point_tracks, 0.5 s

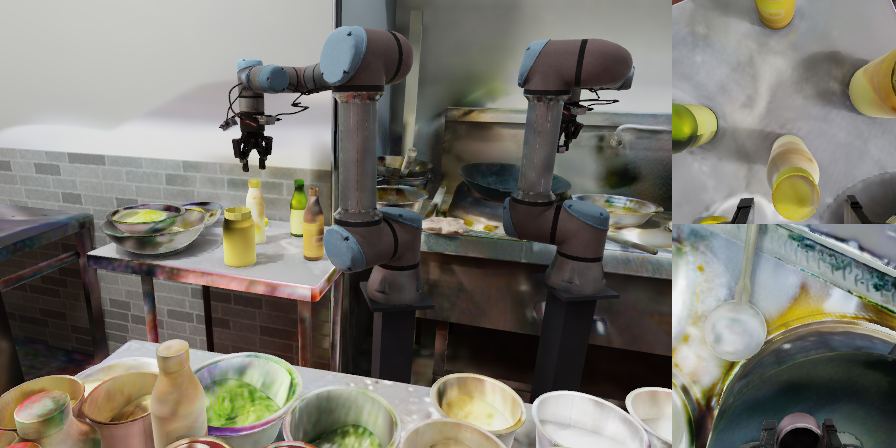R 829 -281 1687, 7 90 44, -99 13 -9, 32. L -258 -176 1440, -2 96 29, -66 21 -72, 61. Camera 539, 1 -96 -29
0: (565.5, 115.4, 1.635)
1: (567.5, 147.1, 1.689)
2: (554.2, 148.7, 1.685)
10: (252.6, 129.5, 1.405)
11: (243.5, 169.8, 1.410)
12: (263.9, 166.7, 1.469)

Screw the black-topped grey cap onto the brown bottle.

0: (518.9, 115.2, 1.533)
1: (515.0, 133.7, 1.643)
2: (509.1, 133.6, 1.647)
10: (274.0, 112.1, 1.385)
11: (265.3, 152.7, 1.397)
12: (284.1, 150.9, 1.444)
